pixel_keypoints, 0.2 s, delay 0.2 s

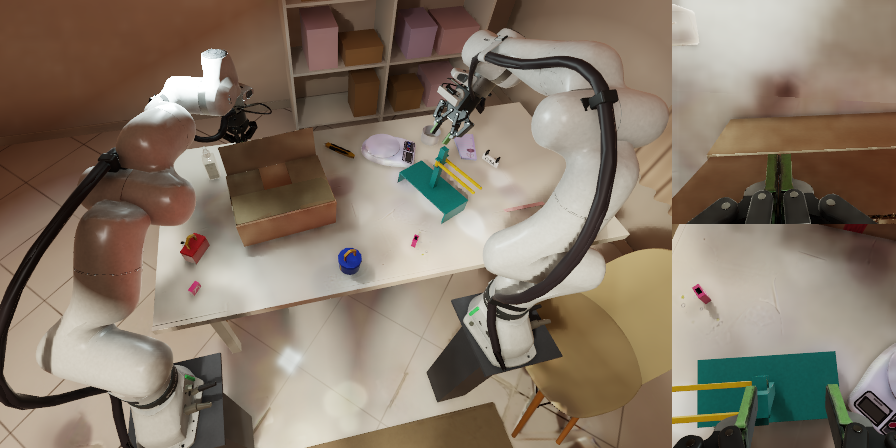R 344 -292 1201, -46 70 54, -54 -71 46, 50. L -325 -274 1265, 0 55 84, 95 -26 16, 0. Camera 1084, 0 -59 -81

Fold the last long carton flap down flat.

R633330503620389499603369505 L402355461412395465407397465
